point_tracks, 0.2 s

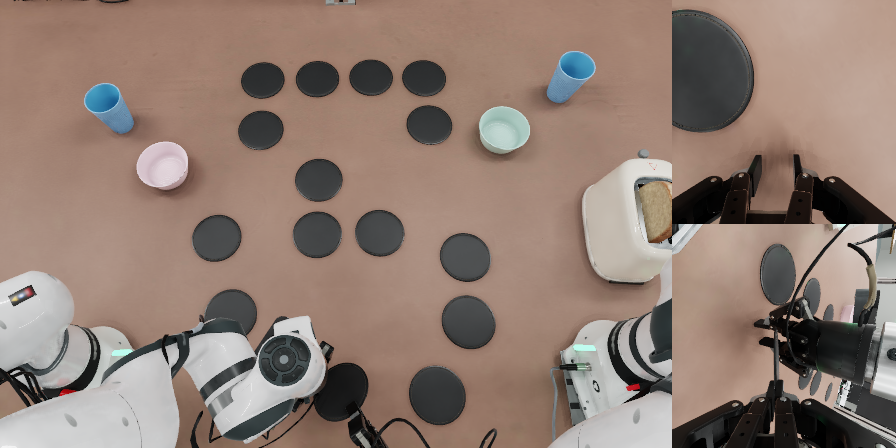R 32 332 846, -39 -49 78, -44 -64 -63, 5. L -44 315 968, 7 37 93, 54 -80 28, 36. Camera 1032, -2 -36 -93
0: (385.9, 470.9, 0.753)
1: (357.0, 413.2, 0.854)
2: (351.3, 407.6, 0.838)
10: (306.9, 374.5, 0.857)
11: (321.7, 366.7, 0.976)
12: (306.6, 391.0, 0.961)

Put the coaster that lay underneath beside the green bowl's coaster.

0: (399.6, 439.8, 0.764)
1: (374.4, 384.0, 0.866)
2: (370.2, 378.7, 0.854)
10: (304.6, 378.2, 0.851)
11: (319.5, 371.3, 0.969)
12: (304.2, 395.8, 0.953)
